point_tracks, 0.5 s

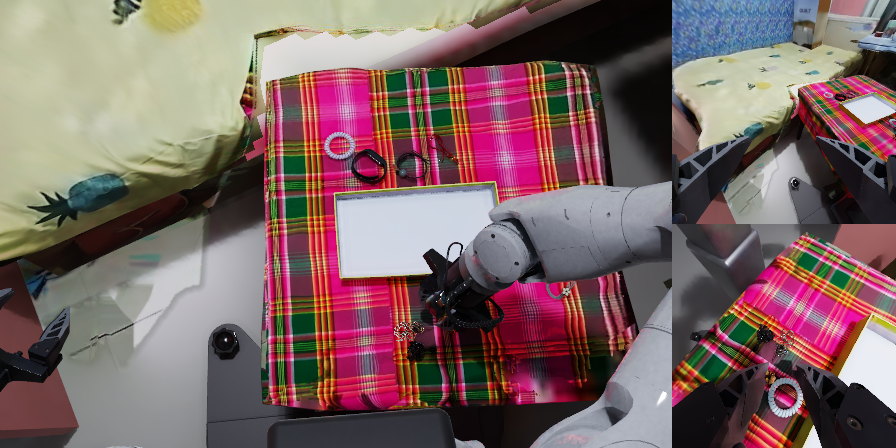R 161 140 1106, -32 48 82, -60 -77 22, 35. L -401 110 912, 27 -59 76, 95 29 -11, 79. Camera 1169, 0 -27 -96
0: (472.0, 280.2, 1.008)
1: (446.5, 324.3, 1.100)
2: (425.3, 297.3, 1.111)
10: (-25.5, 374.8, 0.821)
11: (68.6, 317.8, 0.906)
12: (2.0, 295.2, 0.918)

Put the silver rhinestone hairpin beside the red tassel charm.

0: (467.3, 284.3, 1.019)
1: (442.6, 327.8, 1.111)
2: (421.3, 300.7, 1.123)
